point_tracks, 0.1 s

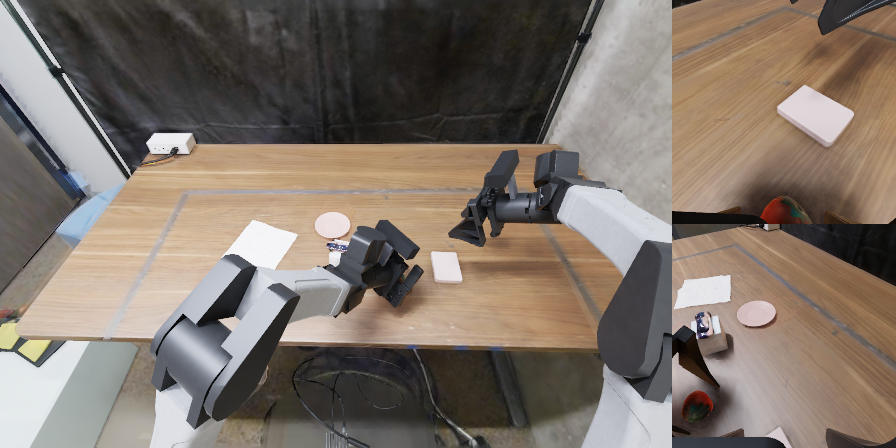R 273 2 689, -70 -3 71, 58 -60 55, 71. L 139 131 724, 71 -2 70, 58 58 -57, 72. Camera 637, -2 -68 -73
0: (522.0, 227.0, 0.603)
1: (452.6, 237.8, 0.664)
2: (467.7, 213.0, 0.714)
10: (362.6, 289.4, 0.639)
11: (410.8, 294.8, 0.698)
12: (383.3, 267.4, 0.750)

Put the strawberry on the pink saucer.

0: (521.9, 227.1, 0.604)
1: (452.5, 238.0, 0.663)
2: (467.8, 212.9, 0.714)
10: (362.5, 290.3, 0.641)
11: (410.8, 295.8, 0.698)
12: (383.2, 268.4, 0.751)
